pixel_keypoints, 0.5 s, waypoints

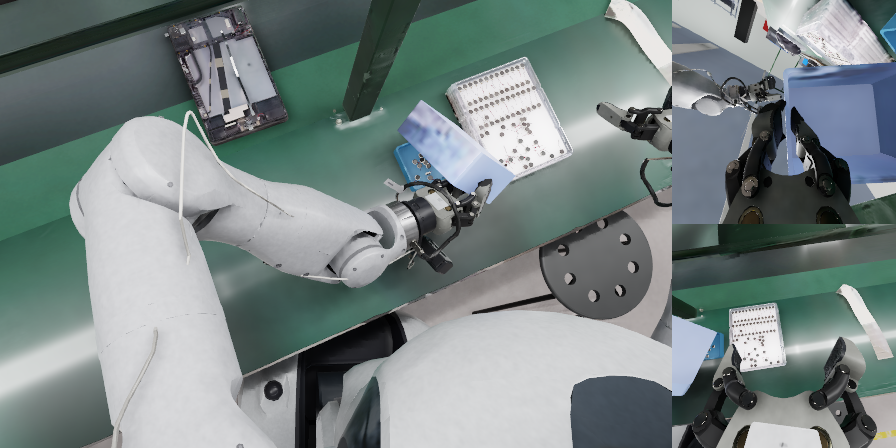R 468 -202 738, -28 -70 66, 96 -24 15, 121. L 234 -58 750, 87 -37 31, -48 -64 59, 5. Camera 854, 11 -16 -98

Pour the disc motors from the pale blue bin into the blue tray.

L552474373598443436608450439
